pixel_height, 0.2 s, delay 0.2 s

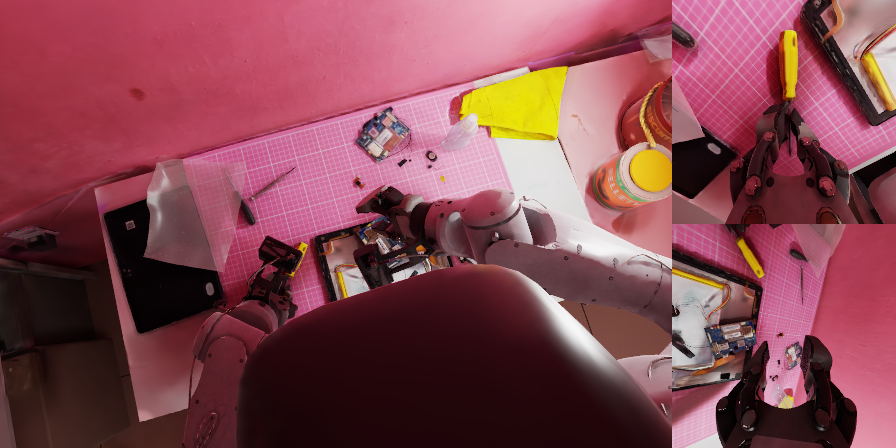R 58 869 158, -63 74 23, -42 -57 71, 45. L -99 1004 39, 18 91 38, 91 0 -42, 2. Camera 1015, 0 99 16, 100 0 0

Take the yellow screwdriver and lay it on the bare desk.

R371213146500500500499 L281289033499500500498
